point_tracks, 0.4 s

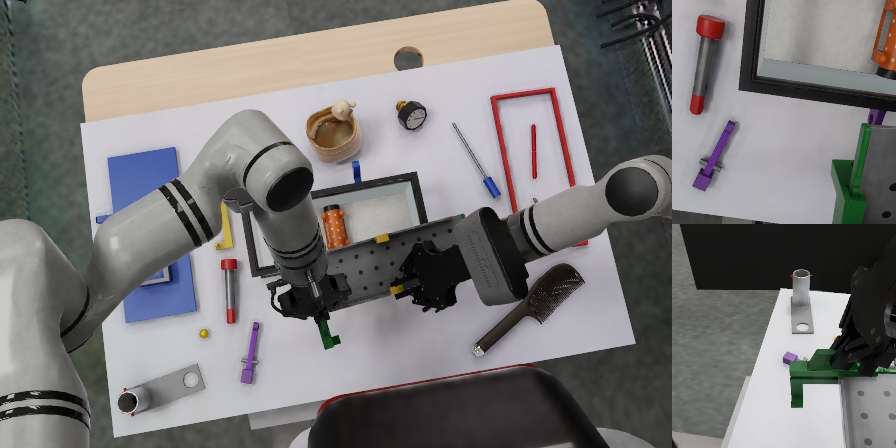R 88 83 828, -65 37 66, -35 -92 17, 11. L -21 114 817, 12 52 85, 94 -33 7, 7. Camera 984, 0 -18 -98
0: (477.1, 256.5, 0.749)
1: (407.9, 298.6, 0.826)
2: (399.0, 276.4, 0.831)
10: (305.2, 270.4, 0.715)
11: (330.0, 309.2, 0.817)
12: (310.1, 316.3, 0.816)

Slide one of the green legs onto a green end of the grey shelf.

0: (476.8, 256.4, 0.748)
1: (405.1, 293.5, 0.826)
2: (399.6, 279.1, 0.829)
10: (306.7, 272.9, 0.714)
11: (330.5, 311.3, 0.816)
12: (315.9, 316.7, 0.816)
